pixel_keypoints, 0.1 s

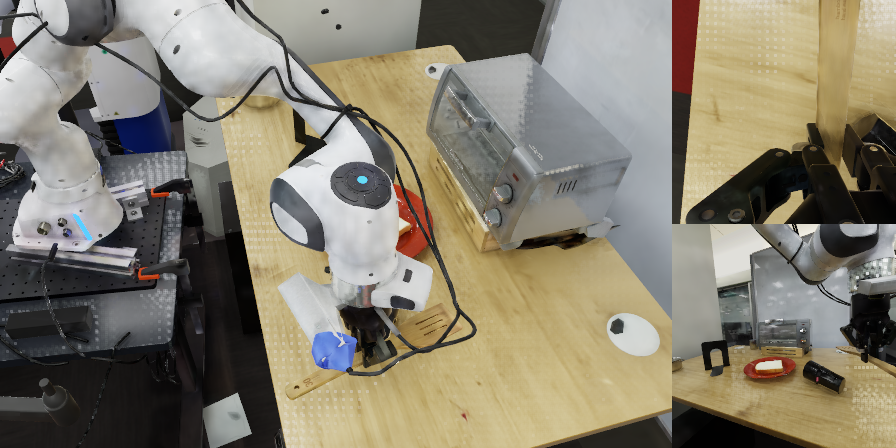R 45 200 870, 4 72 69, -46 -60 65, 20. Camera 902, -1 -69 -73

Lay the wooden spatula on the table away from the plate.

R552655488553729501546714485
